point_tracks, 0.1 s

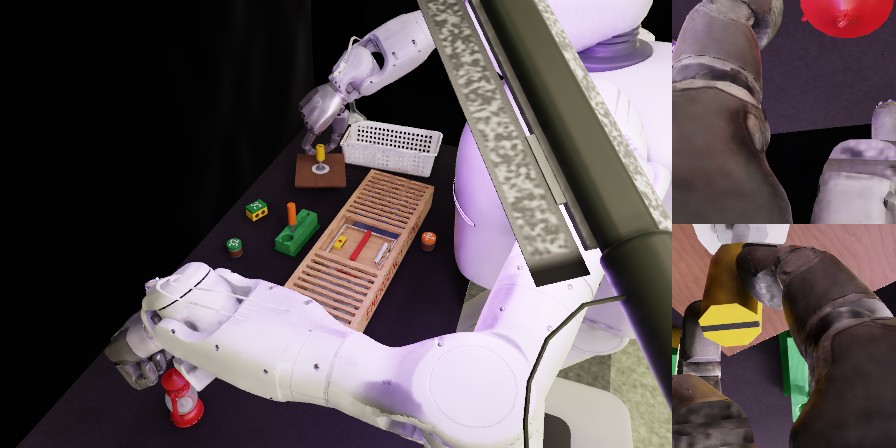R -39 -182 1231, -8 64 77, 97 -13 21, 18, tips -44 -82 197, -44 -107 197, -26 -77 96, -5 -81 91, 14 -87 80. L -254 213 750, 2 73 68, -100 3 0, 59, tips -49 61 200, -48 130 199, -22 72 103, -2 75 100, 16 82 88. Camera 804, 1 -75 -66
0: (323.0, 111.3, 1.139)
1: (312.8, 151.4, 1.227)
2: (327.6, 149.9, 1.234)
3: (-0.044, -0.082, 0.197)
4: (-0.044, -0.107, 0.197)
5: (-0.026, -0.077, 0.096)
6: (-0.005, -0.081, 0.091)
7: (0.014, -0.087, 0.080)
10: (145.3, 317.4, 0.668)
11: (141.4, 365.9, 0.750)
12: (194.0, 364.4, 0.750)
13: (-0.049, 0.061, 0.200)
14: (-0.048, 0.130, 0.199)
15: (-0.022, 0.072, 0.103)
16: (-0.002, 0.075, 0.100)
17: (0.016, 0.082, 0.088)

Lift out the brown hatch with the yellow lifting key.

0: (320.9, 125.0, 1.156)
1: (314.4, 163.1, 1.246)
2: (322.2, 162.3, 1.250)
3: (-0.044, -0.081, 0.197)
10: (145.2, 317.4, 0.668)
11: (140.8, 365.9, 0.750)
12: (194.5, 364.3, 0.750)
13: (-0.049, 0.062, 0.200)
